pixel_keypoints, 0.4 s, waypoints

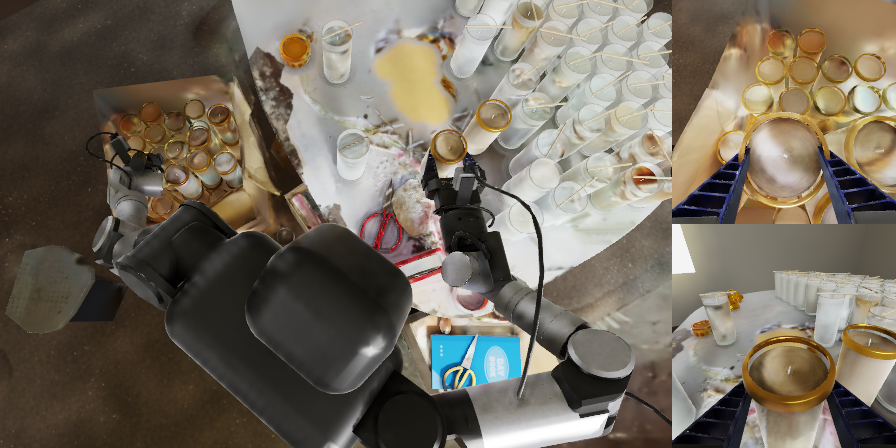R 243 -161 918, -9 -93 35, 100 -9 2, 66. L -601 -188 1311, -36 -34 87, 83 -55 13, 66. Camera 1023, 0 -22 -98

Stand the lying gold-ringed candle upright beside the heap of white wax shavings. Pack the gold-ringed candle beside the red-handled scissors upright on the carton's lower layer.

R618469521597398523617395522 L315428514322409511310421515
